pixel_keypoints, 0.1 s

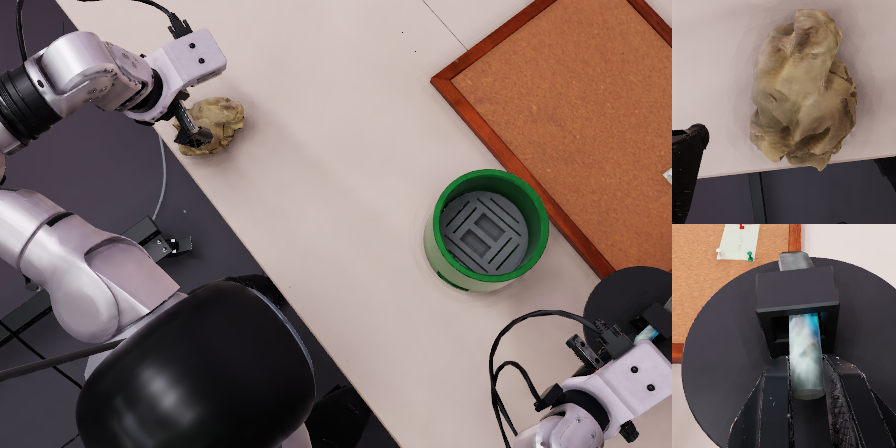R 305 126 758, 67 -45 59, 65 74 -16, 13. L -176 -138 891, 28 4 96, 52 83 -19, 81. Camera 931, 0 -22 -98

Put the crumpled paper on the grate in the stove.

R741790500789672499803695502 L304300509379383507336278508
